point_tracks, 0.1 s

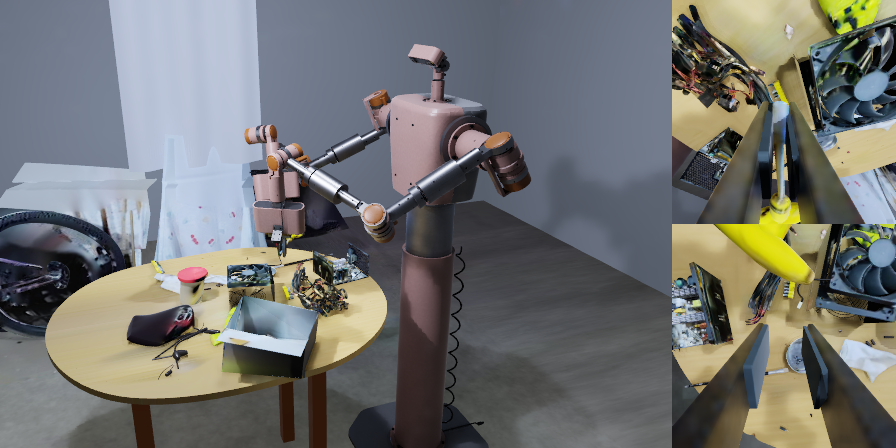R -180 -6 1961, 10 99 3, -94 10 -34, 22. L -159 82 1793, 3 86 51, -99 -6 16, 6. Camera 872, 0 -94 -34
0: (276.7, 185.1, 1.958)
1: (286.9, 221.3, 1.968)
2: (274.3, 222.7, 1.954)
10: (279.4, 216.6, 1.733)
11: (278.0, 251.5, 1.795)
12: (286.6, 252.1, 1.791)

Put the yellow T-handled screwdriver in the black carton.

0: (269.9, 188.1, 2.005)
1: (281.0, 222.5, 2.031)
2: (269.8, 224.9, 2.009)
10: (272.5, 221.2, 1.687)
11: (273.2, 258.0, 1.745)
12: (279.5, 258.9, 1.738)
